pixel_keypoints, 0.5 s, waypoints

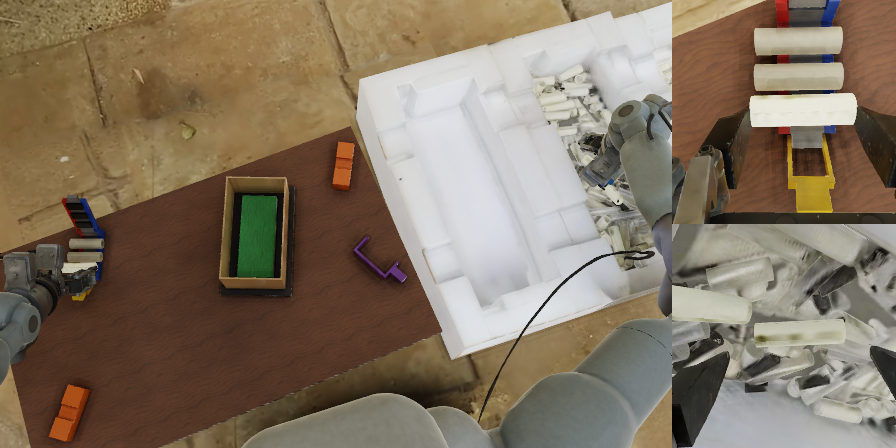R 573 -128 1397, 18 11 98, -73 -65 20, 90. L -503 87 1263, 0 -22 98, 100 0 0, 63. Camera 1447, 0 -30 -95

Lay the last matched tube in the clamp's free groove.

R777394500785437500742387501 L221597510258569509237569509
